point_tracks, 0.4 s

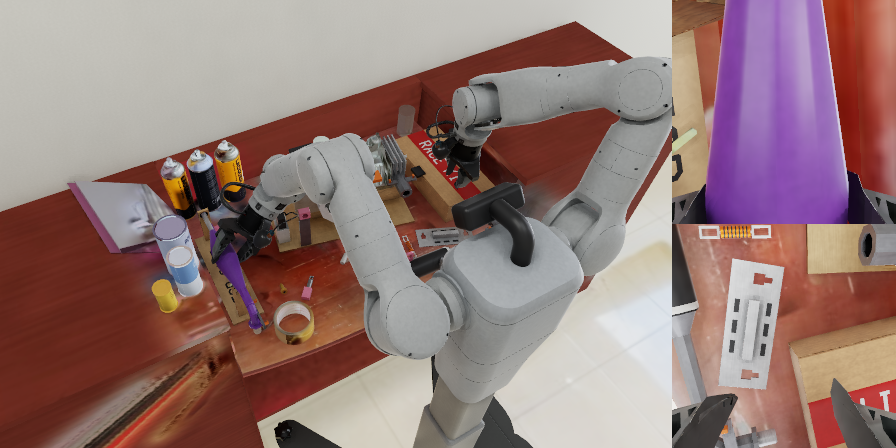R 288 -110 1355, -4 54 84, -25 -82 52, 50. L -266 91 1314, -59 76 27, -65 -26 -71, 54. Camera 1178, 0 -65 -76
0: (464.8, 146.9, 1.254)
1: (458.6, 190.4, 1.336)
2: (448.4, 168.0, 1.373)
10: (252.1, 224.2, 1.281)
11: (211.5, 259.1, 1.287)
12: (236.3, 265.6, 1.340)

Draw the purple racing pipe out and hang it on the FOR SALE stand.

0: (464.8, 146.9, 1.253)
1: (458.6, 190.5, 1.336)
2: (448.3, 167.9, 1.373)
10: (251.4, 223.7, 1.284)
11: (218.1, 260.1, 1.306)
12: (229.1, 263.0, 1.330)
